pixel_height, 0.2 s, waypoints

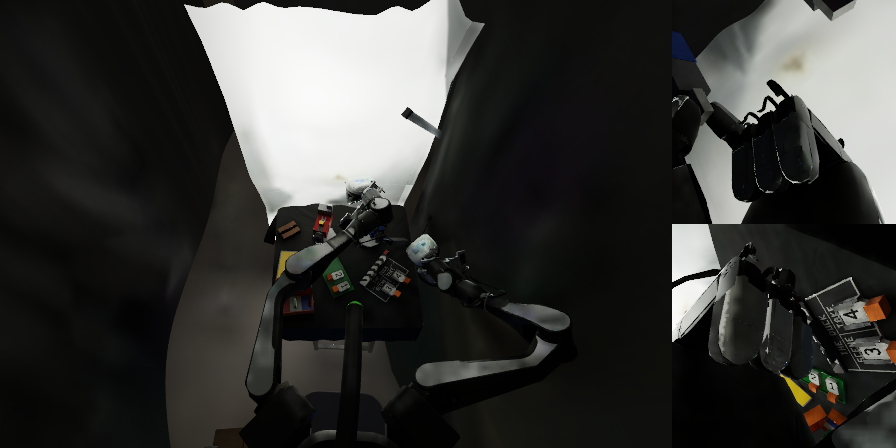R 295 1090 537, -1 100 0, 39 0 -92, 97, tips 26 133 65, 32 7 74, 20 72 4, 37 72 -9, 51 70 -22. L 97 1004 719, 47 87 16, -31 -1 95, 8, tips 28 -89 79, 26 -54 80, 14 -73 20, 29 -74 7, 44 -78 -6. Camera 1182, -1 84 54, 100 1 0

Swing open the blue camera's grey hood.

R426265091 L368206177500522499497
